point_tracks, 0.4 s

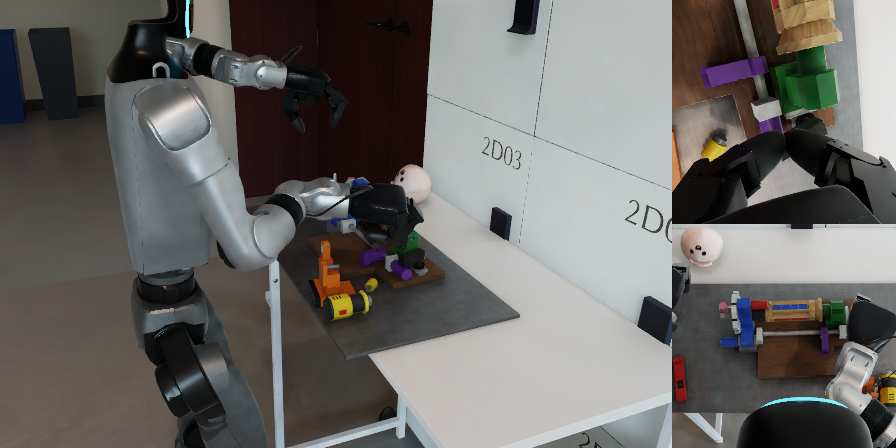R 101 31 1022, 29 75 59, 92 -38 3, 0, tips -13 84 122, -12 91 121, -50 44 59. L -35 -196 1230, 16 90 41, 98 -19 4, 51, tips 13 53 125, 14 112 132, 46 41 54. Camera 514, 1 -92 -40
0: (379.3, 185.4, 0.951)
1: (392.1, 245.4, 1.022)
2: (403.3, 240.7, 1.022)
3: (-0.013, 0.084, 0.122)
4: (-0.012, 0.091, 0.121)
5: (-0.050, 0.044, 0.059)
10: (307.7, 63.9, 1.181)
11: (336.0, 121.6, 1.232)
12: (300.8, 128.2, 1.229)
13: (0.013, 0.053, 0.125)
14: (0.014, 0.112, 0.132)
15: (0.046, 0.041, 0.054)

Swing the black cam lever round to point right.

0: (378.0, 186.5, 0.955)
1: (391.2, 246.3, 1.025)
2: (402.3, 241.4, 1.026)
5: (-0.050, 0.044, 0.058)
10: (307.7, 63.9, 1.181)
11: (337.2, 121.4, 1.232)
12: (299.5, 128.5, 1.229)
